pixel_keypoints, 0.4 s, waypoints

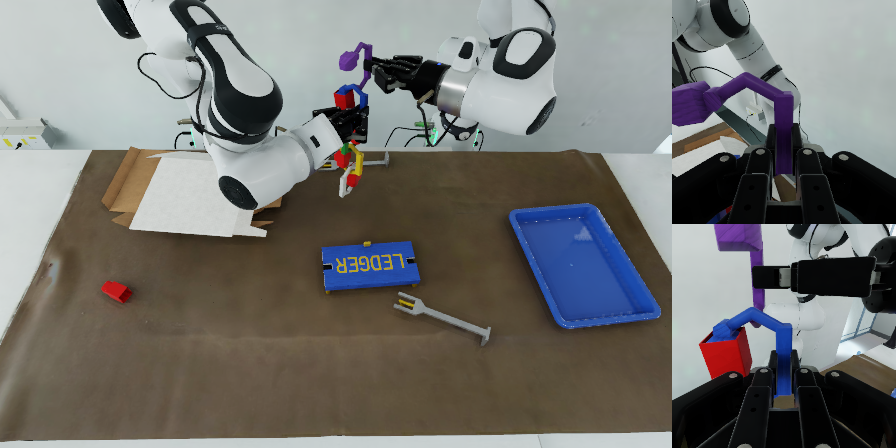R 52 -232 817, 60 -55 58, 80 42 -43, 14. L 72 -325 807, -79 -43 43, 61 -58 55, 14. Camera 876, 2 -58 -82

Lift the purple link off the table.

R491368505522329500531333508 L586289504538263500533269509
